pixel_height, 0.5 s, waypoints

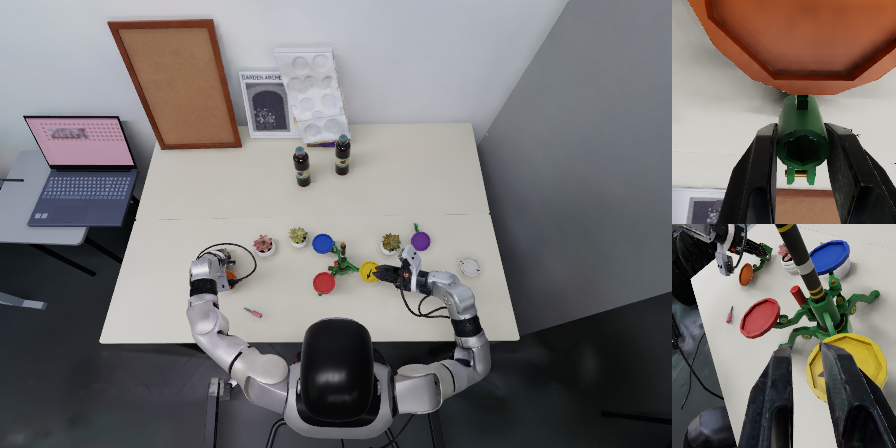R 115 869 289, -89 34 31, 45 44 78, 17. L -342 999 379, -10 87 48, -98 -1 -19, 25. Camera 1030, 0 90 44, 100 -1 0

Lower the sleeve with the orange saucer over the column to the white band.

R378271161500500500499 L221256053500500500475
